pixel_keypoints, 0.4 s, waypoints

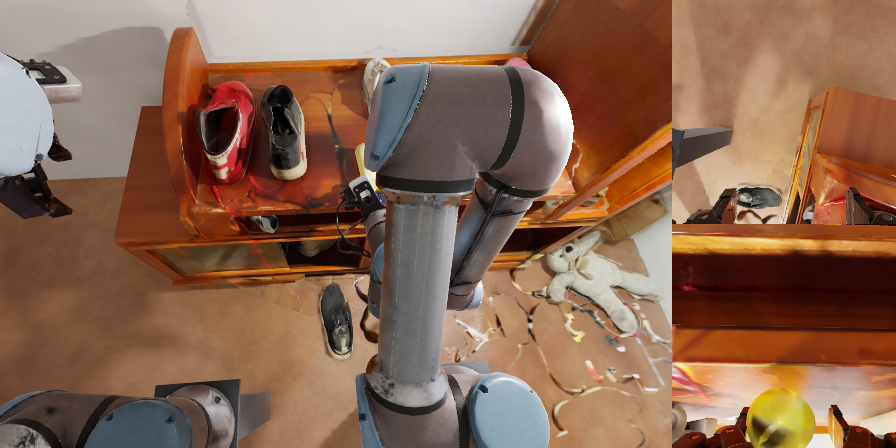R 82 -102 853, -9 -58 81, -100 7 -5, 63. L -382 -55 486, -6 42 90, -28 -88 39, 87. Camera 1420, 2 -41 -91

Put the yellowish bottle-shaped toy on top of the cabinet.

R542479500553437501512440499 L160357500232395502230493498
